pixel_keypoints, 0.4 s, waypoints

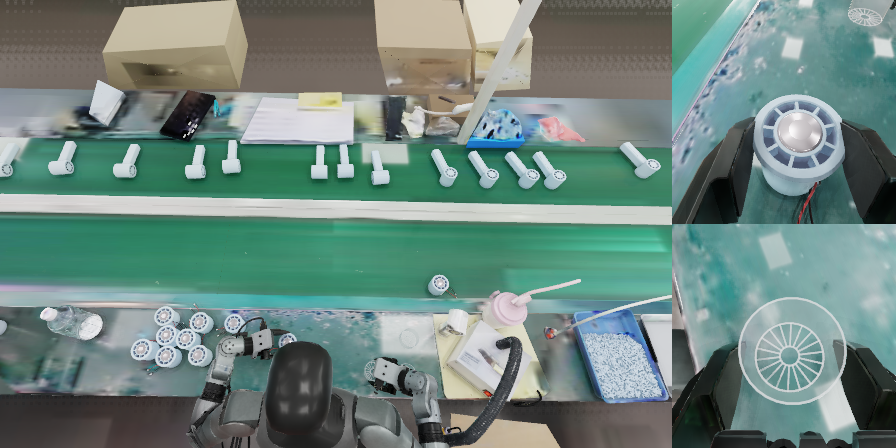R 113 429 993, -64 13 76, 36 -83 44, 54. L -143 349 1004, 89 7 45, 16 87 -46, 47. Camera 1109, 1 -46 -89

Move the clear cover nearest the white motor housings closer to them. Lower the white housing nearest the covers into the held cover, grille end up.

R561717495528713505531696486 L411682500452683511452671490
